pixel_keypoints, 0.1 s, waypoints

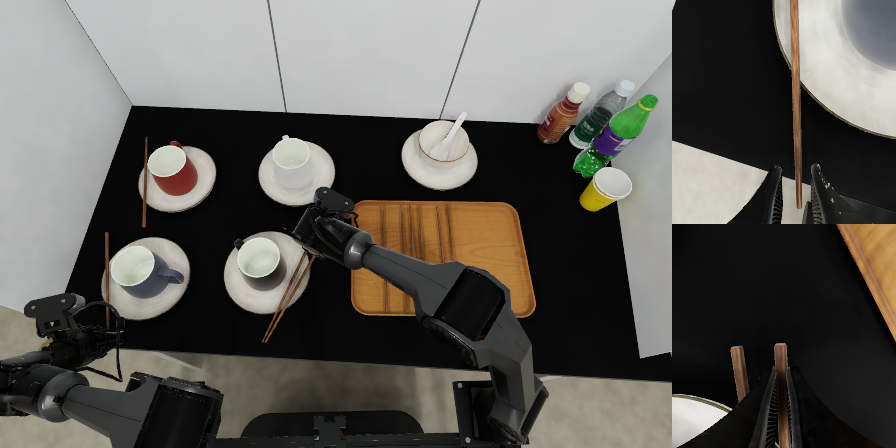R -32 42 856, 0 15 99, 88 46 -7, 5. L -436 208 757, -11 3 99, 97 -22 12, 16. Camera 832, 0 -44 -90

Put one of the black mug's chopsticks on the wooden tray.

R491506481488515484496521484 L230695500277664500254671500
